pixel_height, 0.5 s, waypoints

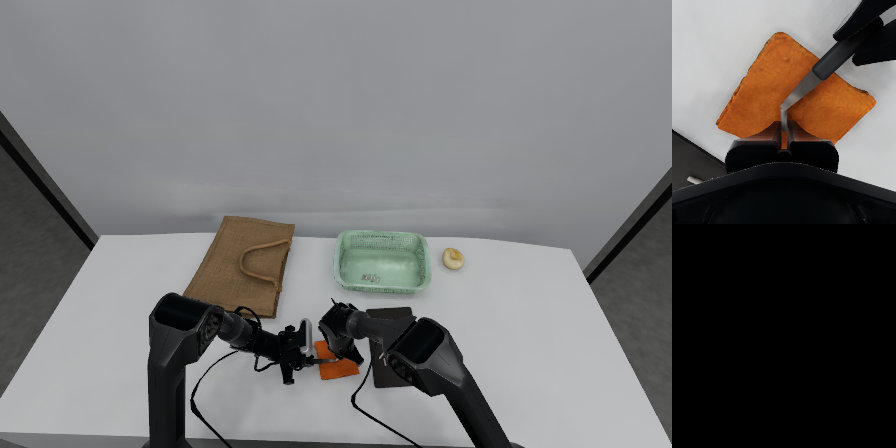R -3 960 397, 3 100 5, -72 -1 69, 4. L -91 948 373, 61 79 6, -6 -3 100, 13. Camera 989, -1 74 67, 100 2 0

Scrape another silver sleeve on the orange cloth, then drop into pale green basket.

R342354025499500499496 L309361041500500500487
